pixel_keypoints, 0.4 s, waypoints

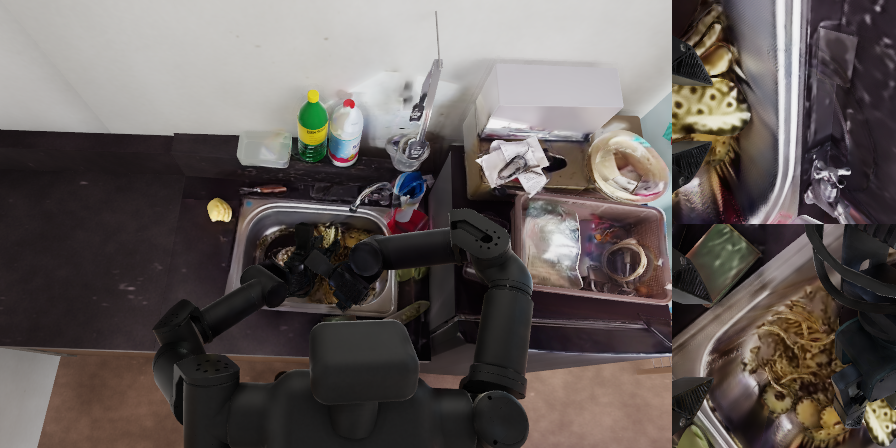R 50 201 1231, 10 25 96, 62 -77 14, 64. L -22 55 1401, 38 -34 86, 92 18 -34, 49. Camera 1329, 1 -37 -93

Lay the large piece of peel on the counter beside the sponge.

R515598500510621501526590500 L475552474502532474486525473
